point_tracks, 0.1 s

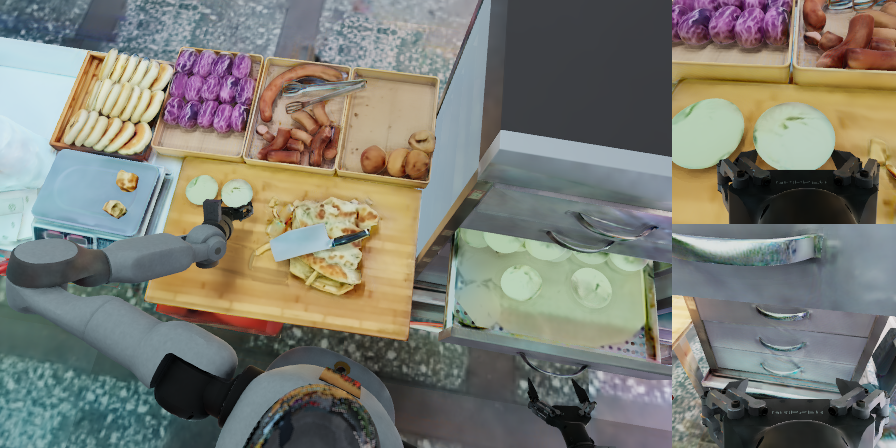R 517 372 1023, 3 -57 82, 100 2 -2, 102. L -309 -73 1316, 5 -42 91, 100 6 -2, 88. Camera 1254, 0 -34 -94
0: (571.2, 425.9, 0.925)
1: (524.6, 377.3, 1.024)
2: (575.5, 378.7, 1.022)
10: (225.6, 216.2, 1.207)
11: (253.8, 201.6, 1.315)
12: (219.4, 199.6, 1.317)

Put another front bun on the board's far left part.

10: (225.8, 217.2, 1.214)
11: (253.3, 202.5, 1.321)
12: (220.0, 200.5, 1.324)
